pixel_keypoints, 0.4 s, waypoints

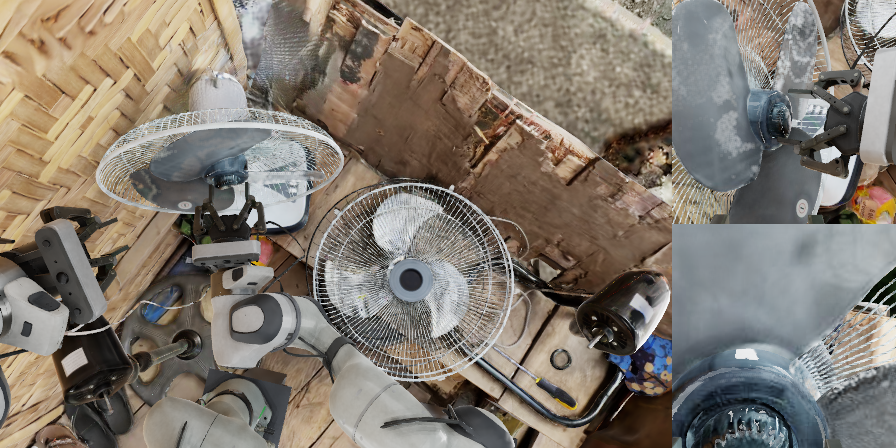R -216 -75 1070, -7 -96 26, 100 -7 2, 68. L -326 18 772, 31 -31 90, 29 93 22, 39. Camera 1469, 0 -14 -99

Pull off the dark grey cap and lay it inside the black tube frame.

R393528503385443506398442505 L214563500288546501270486500
